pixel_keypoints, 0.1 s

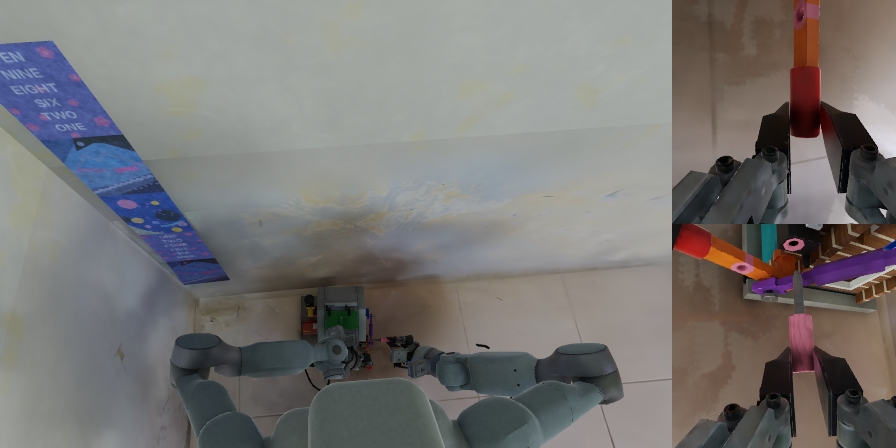R 175 387 1439, -50 -7 86, -2 -100 -9, 14. L 108 460 1412, 42 36 83, 88 -37 -28, 17. Camera 1572, -1 -41 -91

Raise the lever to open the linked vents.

R575690500552677500552668500 L519695489536698491531703487
